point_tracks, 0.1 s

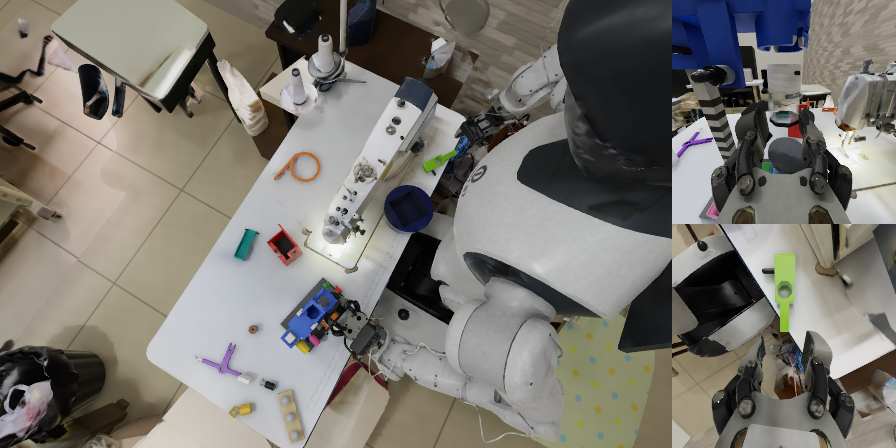R 413 -260 1040, -45 45 77, -48 -85 21, 53. L -23 201 816, -76 -63 -17, 60 -78 20, 39. Camera 1017, 0 -24 -97
0: (494.2, 117.8, 0.947)
1: (469.7, 152.8, 1.032)
2: (457.0, 134.9, 1.048)
10: (361.8, 330.0, 0.837)
11: (333.8, 293.5, 0.822)
12: (319.7, 312.7, 0.810)

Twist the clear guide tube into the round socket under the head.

0: (494.2, 117.9, 0.947)
1: (469.8, 153.0, 1.032)
2: (457.0, 134.9, 1.048)
10: (361.4, 330.1, 0.835)
11: (328.7, 299.9, 0.815)
12: (323.9, 306.3, 0.812)
